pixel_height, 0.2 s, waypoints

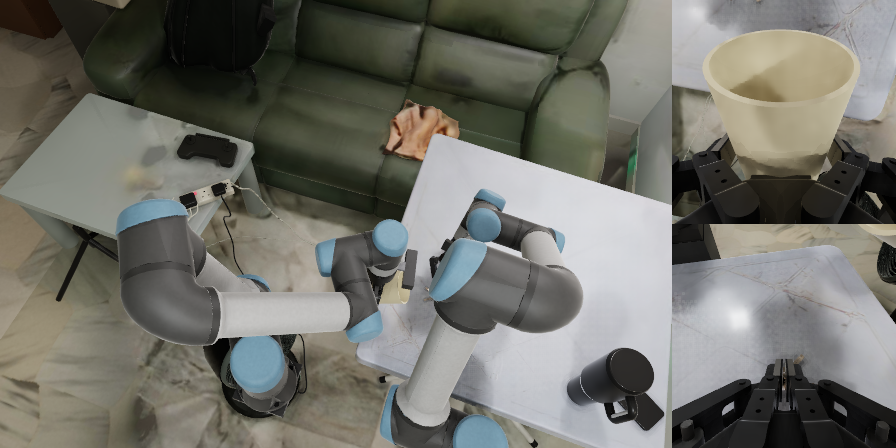R 281 1329 510, -40 70 -59, -83 0 56, 3. L 99 1240 487, -6 100 1, -17 0 -98, 79. Camera 1645, 0 88 47, 100 0 0

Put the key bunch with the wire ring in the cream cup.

R439289328500498500497 L375286404500500500469
